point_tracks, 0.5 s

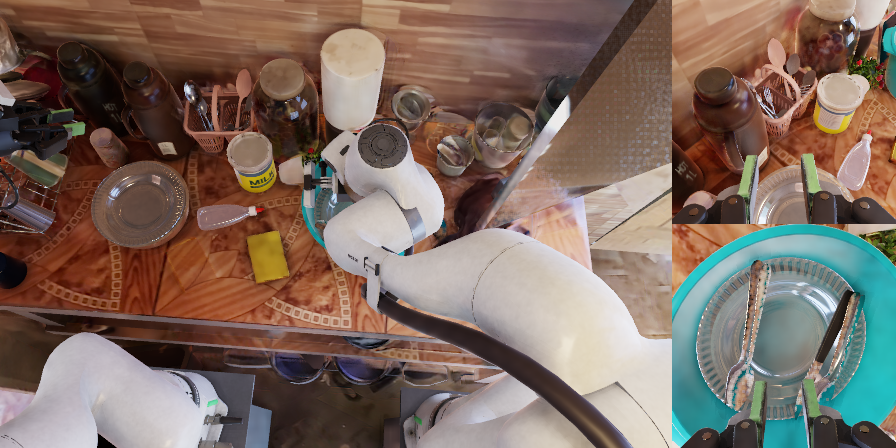R 46 -46 1023, -5 18 98, -3 -98 18, 29. L -485 -187 923, 60 -31 73, 68 68 -27, 35. Camera 1150, 1 -37 -93
0: (365.2, 186.4, 0.905)
1: (359.2, 213.4, 1.018)
2: (358.3, 189.7, 1.027)
10: (0.1, 133.8, 0.835)
11: (79.8, 131.3, 0.916)
12: (63.6, 112.6, 0.931)

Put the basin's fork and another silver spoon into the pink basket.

0: (383.4, 193.5, 0.929)
1: (365.5, 224.3, 1.034)
2: (369.0, 201.8, 1.050)
10: (0.1, 133.8, 0.836)
11: (79.7, 131.3, 0.916)
12: (63.7, 112.7, 0.931)
